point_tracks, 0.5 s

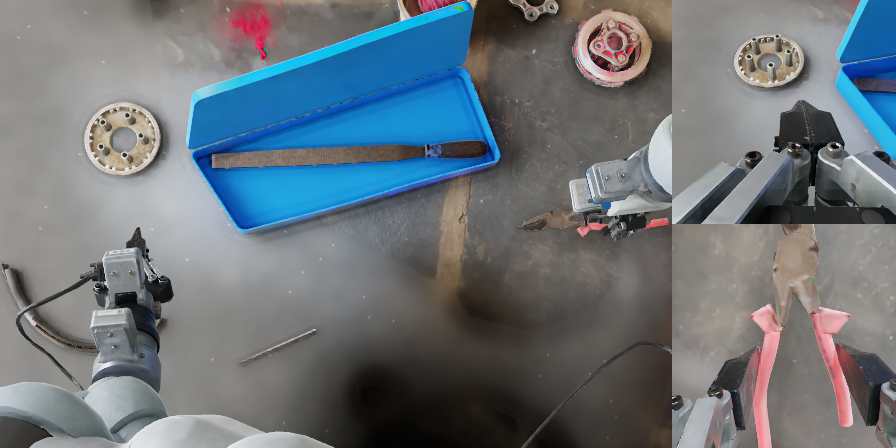R 359 -16 1399, -10 20 97, -18 -97 18, 52. L -252 12 1308, -8 -68 72, 99 -11 2, 0. Camera 1430, 0 -18 -98
0: (632.2, 191.9, 1.282)
1: (604.6, 237.8, 1.392)
2: (592.7, 187.1, 1.405)
10: (133.0, 302.6, 1.221)
11: (146.4, 232.2, 1.308)
12: (130.8, 233.9, 1.308)

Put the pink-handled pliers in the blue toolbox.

0: (614.6, 180.7, 1.263)
1: (584.6, 218.4, 1.377)
2: (575.6, 177.7, 1.384)
10: (152.3, 310.1, 1.219)
11: (168.4, 240.7, 1.310)
12: (138.0, 247.3, 1.311)
